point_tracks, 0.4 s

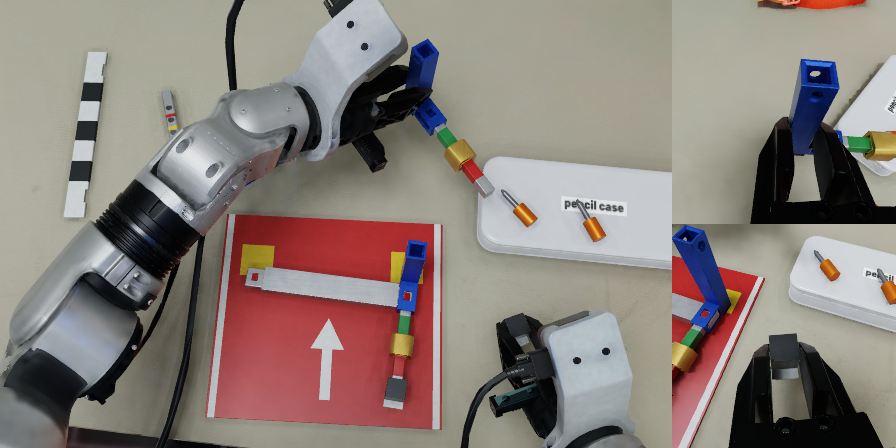R 149 88 637, -27 -60 76, 95 -30 10, 17. L 66 -117 652, 78 -32 54, 54 78 -31, 16. Camera 689, 0 -35 -94
0: (591.9, 448.8, 0.546)
1: (495.5, 337.4, 0.635)
2: (536.4, 323.4, 0.639)
10: (300.8, 120.1, 0.587)
11: (426.6, 101.3, 0.647)
12: (402.5, 70.5, 0.658)

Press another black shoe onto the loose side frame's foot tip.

0: (610.4, 367.3, 0.548)
1: (504.6, 275.2, 0.636)
2: (525.2, 264.8, 0.639)
10: (300.9, 120.4, 0.587)
11: (421.2, 94.4, 0.649)
12: (407.7, 77.2, 0.655)
